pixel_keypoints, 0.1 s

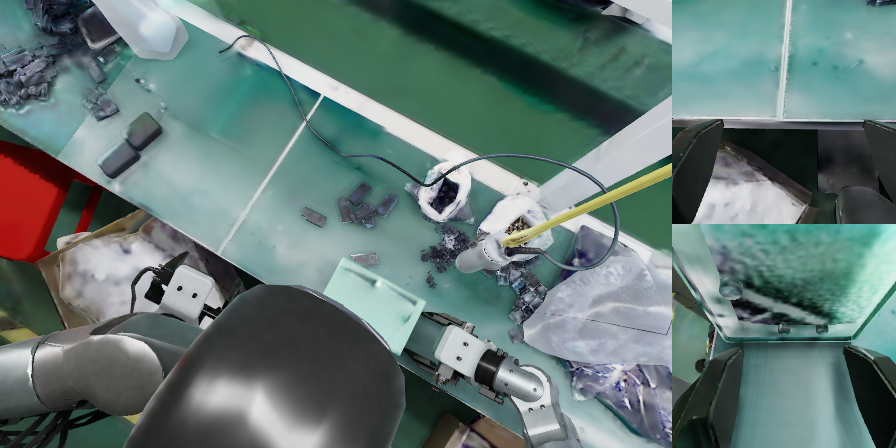R 126 167 682, -72 -26 65, 49 -85 20, 53. L -188 71 672, 26 -59 76, 88 48 8, 82. Camera 728, 0 -21 -98

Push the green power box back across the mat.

R647711504563688500583627499 L333663500
